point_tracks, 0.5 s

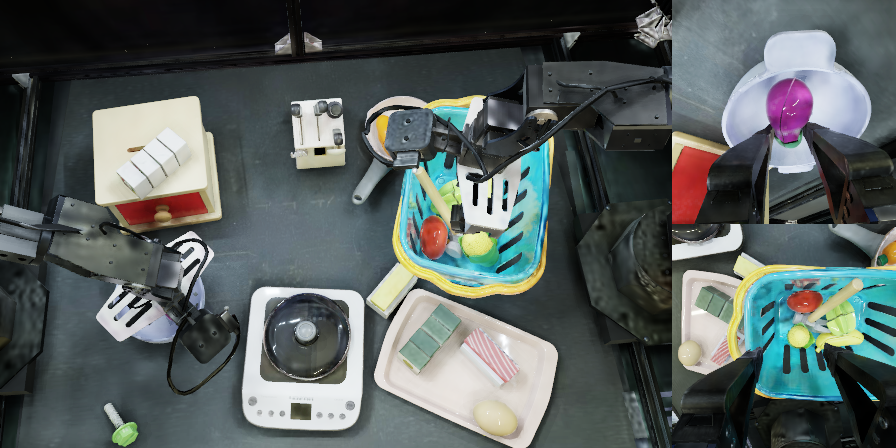R 148 -22 763, -16 40 90, 15 -90 42, 52. L -235 91 875, -16 25 96, -68 67 -29, 24. Camera 890, -1 -40 -92
0: (503.0, 155.3, 0.654)
1: (460.7, 233.4, 0.748)
2: (464.9, 178.9, 0.778)
10: (150.6, 275.8, 0.761)
11: (148.3, 303.2, 0.869)
12: (173.4, 280.1, 0.882)

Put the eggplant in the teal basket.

0: (497.6, 164.4, 0.638)
1: (436.3, 241.3, 0.724)
2: (437.7, 185.3, 0.756)
10: (142.8, 254.0, 0.697)
11: (167.0, 288.1, 0.807)
12: (177.6, 275.4, 0.812)
